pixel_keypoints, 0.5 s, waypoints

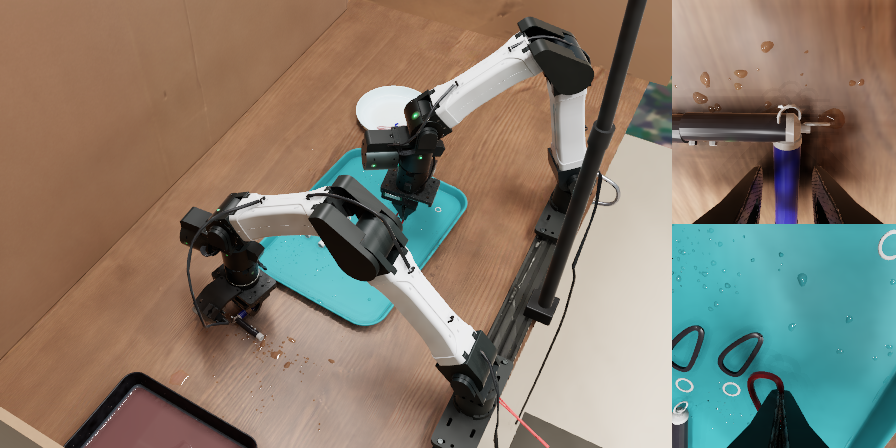R 137 -19 1437, -6 66 74, 93 30 -19, 3. L -161 152 1333, 2 66 75, -75 -49 45, 28. Camera 1120, 0 -66 -76

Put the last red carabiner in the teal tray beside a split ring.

R580437512572497513580501513 L406563500404611501423634499
